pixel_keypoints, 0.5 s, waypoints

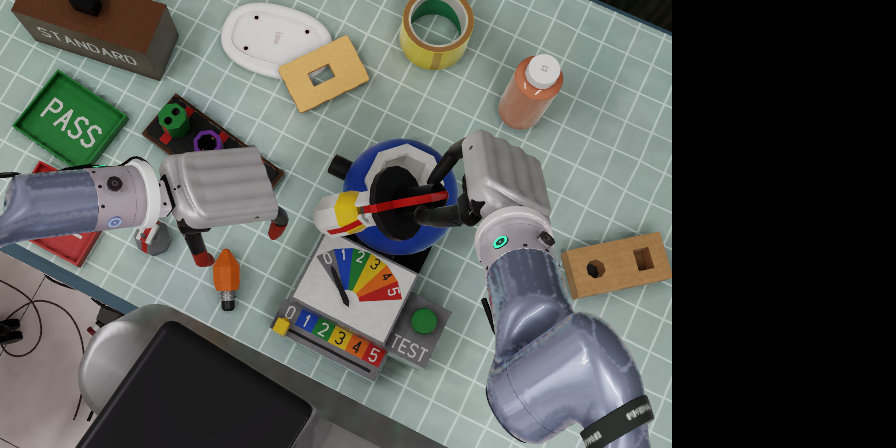R 90 -27 806, -70 8 71, 36 -83 44, 25, tips -13 73 144, -28 112 143, -27 76 81, -46 83 80, -63 89 75. L -101 21 878, 15 66 74, 92 -37 14, 63, tips 14 52 146, 28 130 144, 26 80 79, 43 81 74, 61 89 69. Camera 1109, 0 -22 -98

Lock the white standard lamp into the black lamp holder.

R655358461583424502586396484t500499500 L378483508423557525352563530t500500500i500500500
